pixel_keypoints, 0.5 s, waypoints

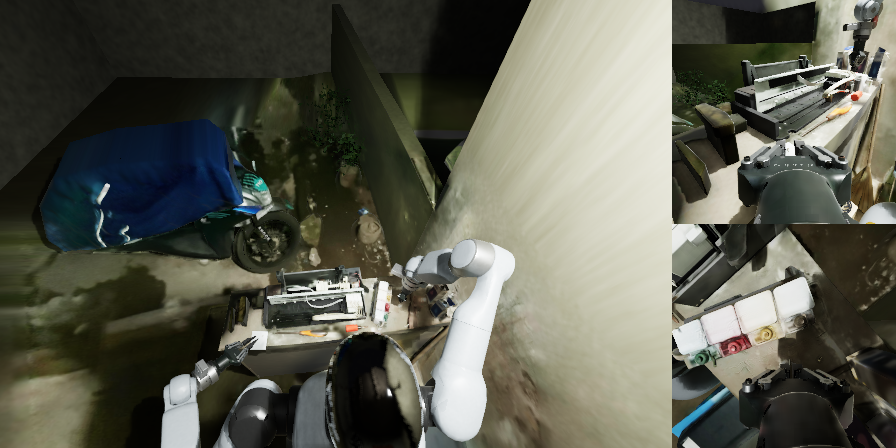R 300 356 1250, -3 62 79, 57 -63 52, 5. L -335 475 1117, 63 -32 71, 73 54 -41, 14. Camera 1226, 3 -62 -79

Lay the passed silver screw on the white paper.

R568596442560615448561612443 L405692499434674493428660499
